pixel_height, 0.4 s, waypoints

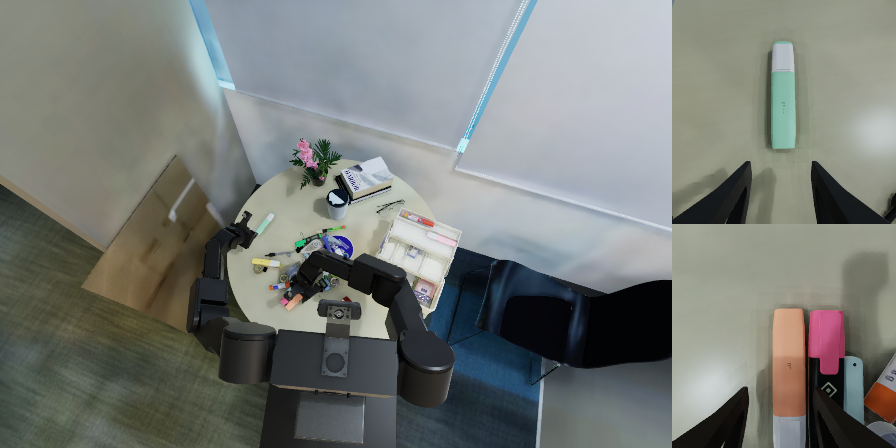R -121 1362 392, -31 90 -30, -72 -1 70, 44. L -325 1331 649, 33 77 54, 85 0 -53, 39. Camera 1388, 1 89 46, 100 -1 0

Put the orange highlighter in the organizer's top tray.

R300299016499500499496 L252232056500500500501
